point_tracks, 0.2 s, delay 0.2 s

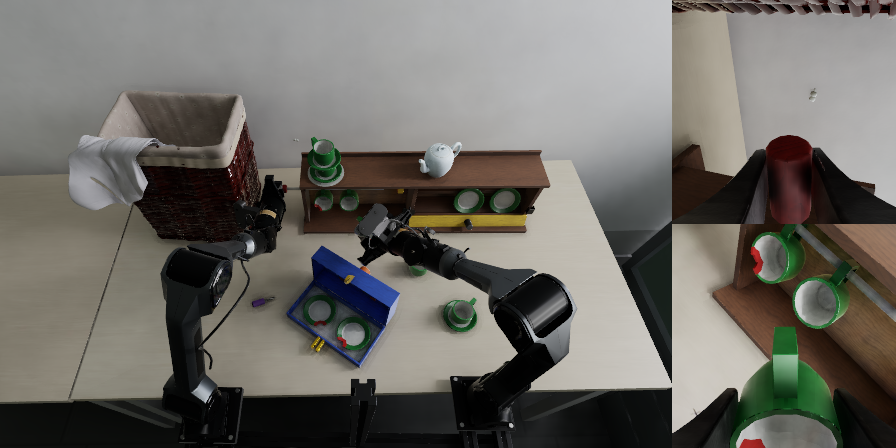R 85 14 992, -39 -21 90, 68 -72 13, 51. L -157 -94 1085, 6 -62 78, -2 -78 -62, 23. Camera 998, -3 -55 -83
0: (396.1, 241.9, 0.884)
1: (360.8, 240.3, 0.987)
2: (380.3, 219.4, 0.996)
10: (269.0, 216.2, 0.992)
11: (276.7, 182.4, 1.072)
12: (278.4, 195.6, 1.099)

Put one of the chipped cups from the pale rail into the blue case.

0: (371.3, 242.2, 0.814)
1: (340.3, 256.0, 0.915)
2: (342.7, 229.5, 0.922)
10: (265.5, 216.4, 0.992)
11: (272.2, 184.2, 1.075)
12: (273.7, 194.2, 1.095)
